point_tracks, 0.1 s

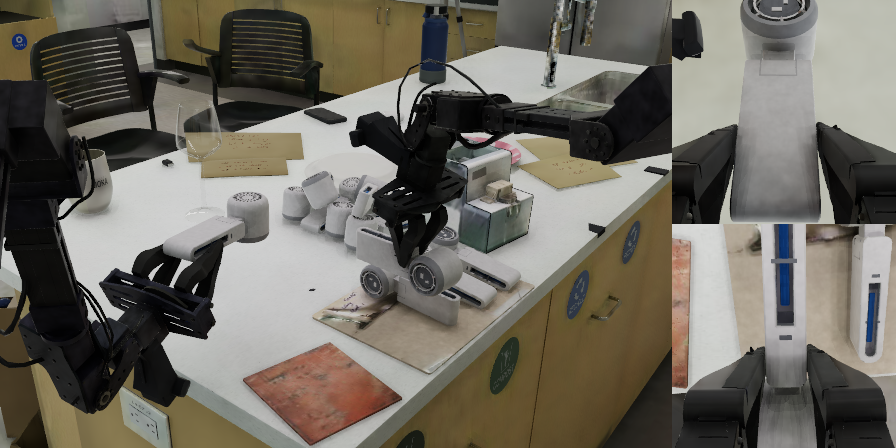R 99 44 969, -16 83 54, 70 -29 65, 21. L -164 26 876, 47 -66 58, -86 -21 46, 44. Camera 577, 0 -91 -42
0: (430.3, 179.7, 0.905)
1: (399.6, 261.6, 0.956)
2: (419.2, 251.8, 0.983)
10: (138.5, 318.4, 0.806)
11: (180.8, 239.7, 0.891)
12: (221.9, 251.5, 0.861)

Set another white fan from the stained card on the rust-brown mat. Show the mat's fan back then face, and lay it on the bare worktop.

0: (431.0, 178.0, 0.905)
1: (405.3, 257.0, 0.964)
2: (414.9, 252.2, 0.977)
10: (136.2, 318.1, 0.808)
11: (191.8, 243.3, 0.883)
12: (204.6, 247.0, 0.874)
